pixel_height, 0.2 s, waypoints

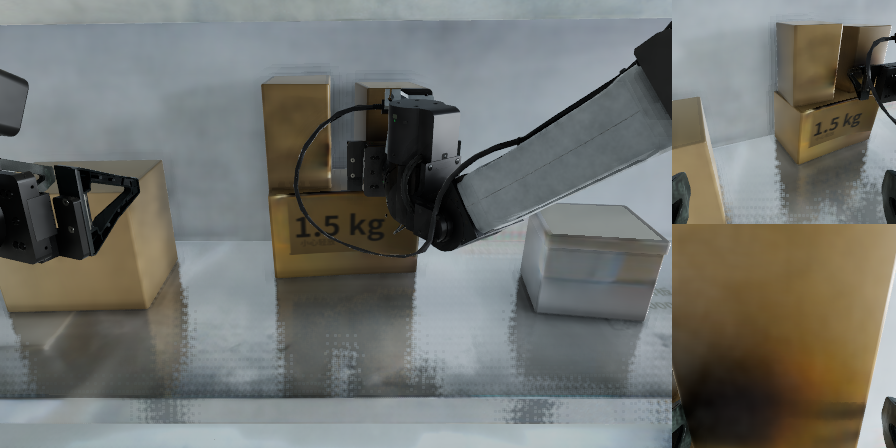R 87 181 663, 4 0 100, 100 0 -4, 98. L -225 131 398, 37 5 93, 93 -1 -37, 98. Camera 369, 0 40 92, 100 1 0

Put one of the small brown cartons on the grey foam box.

R393152186500487499500 L080182237500500500501
